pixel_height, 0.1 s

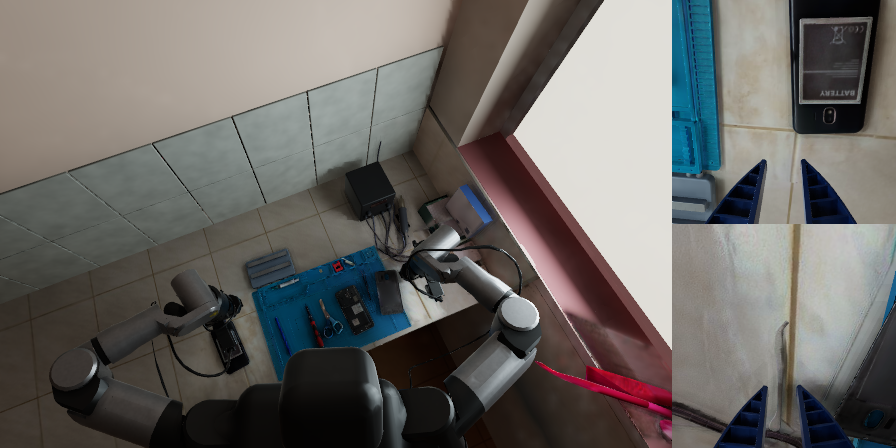R 242 1230 343, 0 100 0, -91 0 -42, 21. L -335 1173 200, 0 100 0, -88 0 -47, 25. Camera 1254, -1 92 39, 100 1 0

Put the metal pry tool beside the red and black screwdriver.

R413276017499502499500 L228316080500500500501
